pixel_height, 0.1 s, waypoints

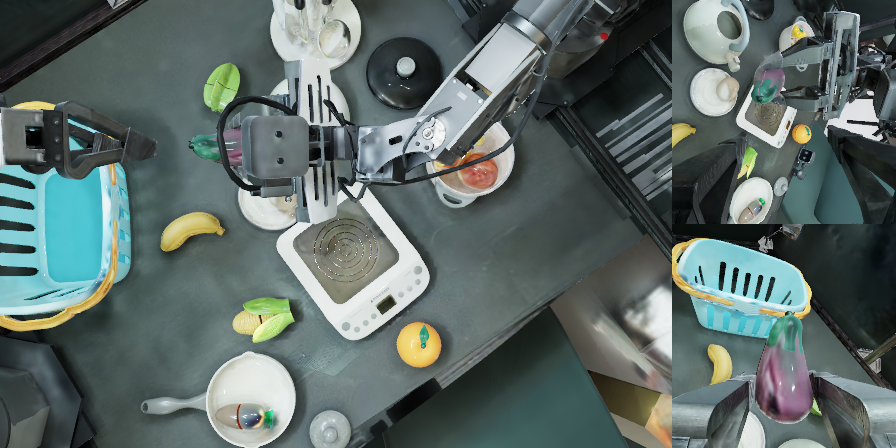R -101 498 153, -86 49 14, -4 -34 94, 37. L -179 402 123, 72 67 20, 69 -69 -22, 62. Camera 703, 0 99 14, 100 0 0

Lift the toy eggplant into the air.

R228148224497499506463 L128148301500500500500
